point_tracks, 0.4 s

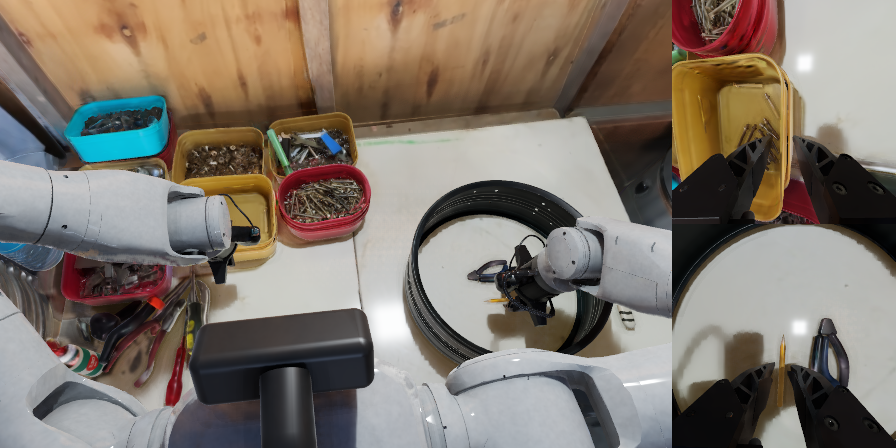R 345 147 893, -15 41 90, -6 -91 41, 22. L -213 47 880, -3 18 98, 11 98 -17, 26. Camera 888, 0 -46 -89
0: (542.9, 279.4, 0.785)
1: (511.4, 308.1, 0.884)
2: (506.7, 287.3, 0.901)
10: (213.2, 238.8, 0.762)
11: (228.6, 259.3, 0.876)
12: (226.9, 236.2, 0.884)

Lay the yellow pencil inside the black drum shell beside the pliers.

0: (556.5, 267.4, 0.736)
1: (521.5, 299.4, 0.835)
2: (516.2, 277.3, 0.852)
10: (201.1, 231.1, 0.706)
11: (219.3, 256.2, 0.819)
12: (217.9, 231.4, 0.828)
